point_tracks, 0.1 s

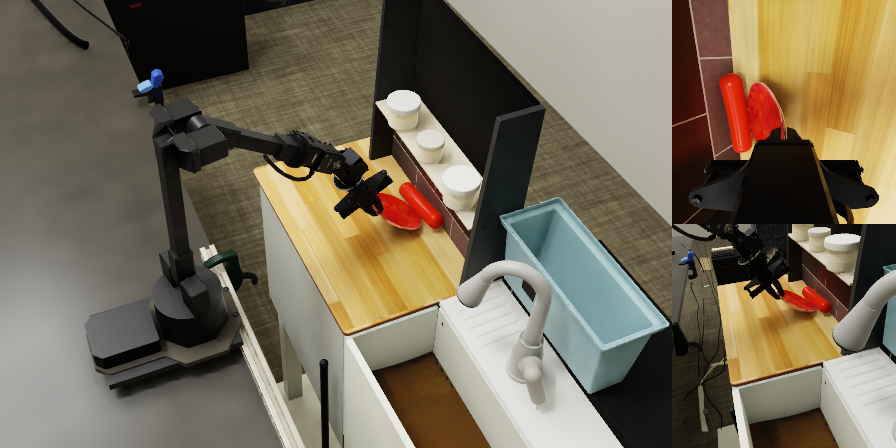R 62 -29 1381, 43 45 79, -79 60 9, 5. Camera 1030, 0 -69 -72
0: (343.0, 170.2, 1.286)
1: (379.9, 201.9, 1.379)
2: (367.7, 211.1, 1.382)

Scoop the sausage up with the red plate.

0: (344.8, 168.5, 1.288)
1: (380.5, 201.1, 1.381)
2: (370.8, 208.6, 1.383)
